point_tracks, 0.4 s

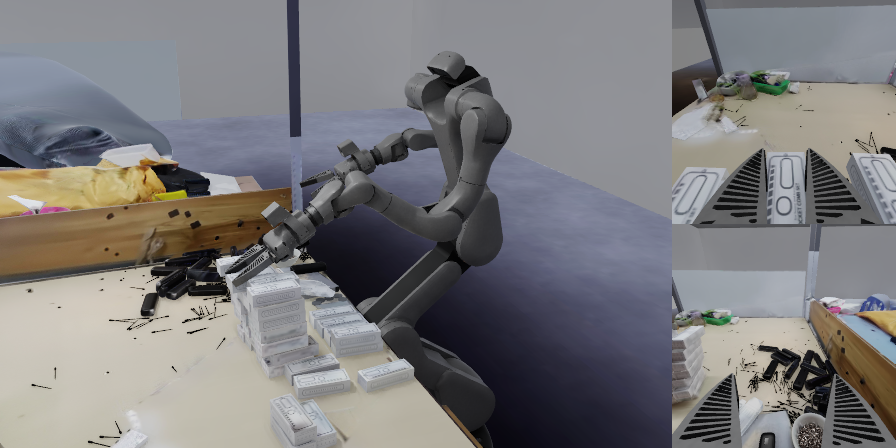R -91 -114 2131, -88 45 -16, -33 -33 89, 119. L -258 133 1640, -78 60 -18, -43 -31 85, 51. Camera 921, 0 -94 -34
0: (340.3, 174.0, 2.150)
1: (314.7, 195.8, 2.069)
2: (302.5, 184.0, 2.192)
10: (272.2, 247.6, 1.661)
11: (230.5, 270.9, 1.670)
12: (238.9, 281.5, 1.610)

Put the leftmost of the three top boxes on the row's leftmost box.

10: (277.0, 239.1, 1.660)
11: (235.7, 263.1, 1.667)
12: (243.6, 272.5, 1.611)
